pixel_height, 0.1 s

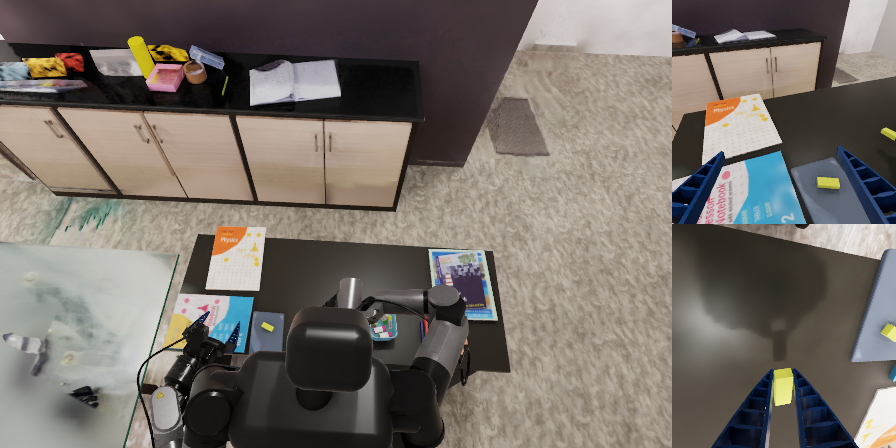R -31 1313 421, -29 95 9, -95 -28 -10, 18. L -337 1174 374, 31 26 91, 95 -1 -32, 101. Camera 1379, 1 85 53, 100 -1 0

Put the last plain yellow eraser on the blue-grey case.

R298331052499491511485
